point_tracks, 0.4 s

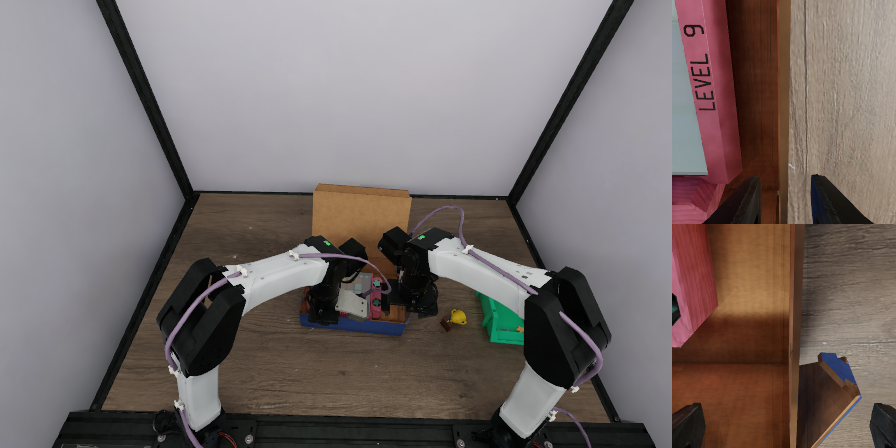R 163 213 789, -3 69 72, 100 8 -4, 73. L -26 225 792, -3 67 74, -7 74 -67, 22. Camera 804, 1 -68 -73
0: (413.8, 284.6, 0.703)
1: (384.3, 310.7, 0.791)
2: (423.3, 314.4, 0.787)
10: (325.4, 291.6, 0.702)
11: (324.3, 325.4, 0.778)
12: (325.9, 309.4, 0.806)

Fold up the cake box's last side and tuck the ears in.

0: (415.0, 286.9, 0.707)
1: (386.5, 312.5, 0.797)
2: (425.8, 315.9, 0.791)
10: (325.4, 291.6, 0.702)
11: (324.4, 322.4, 0.783)
12: (325.5, 312.0, 0.801)
